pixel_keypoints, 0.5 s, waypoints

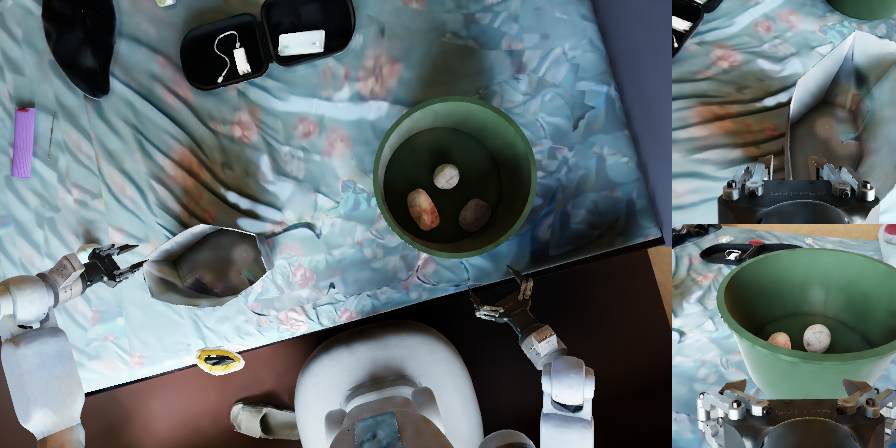R 360 123 1266, -37 -66 65, 86 -51 -2, 103. L -457 70 1237, 43 -24 87, 60 79 -8, 40. Camera 1488, -5 -4 -100

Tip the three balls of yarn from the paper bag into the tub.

done
